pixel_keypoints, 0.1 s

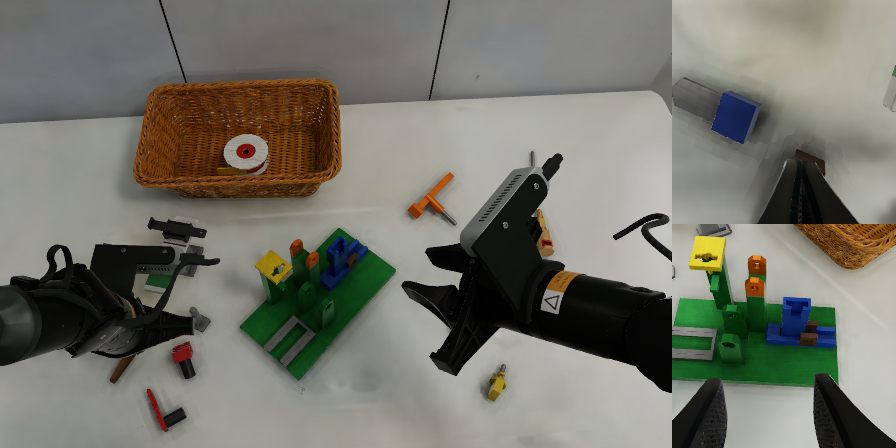R 90 49 522, -64 -12 76, 58 -72 38, 37. L -258 142 682, -14 30 94, 99 -1 15, 0. Camera 684, 0 -52 -85

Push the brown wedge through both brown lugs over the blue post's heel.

R704616500576605502604546498 L280648503312665503296666503
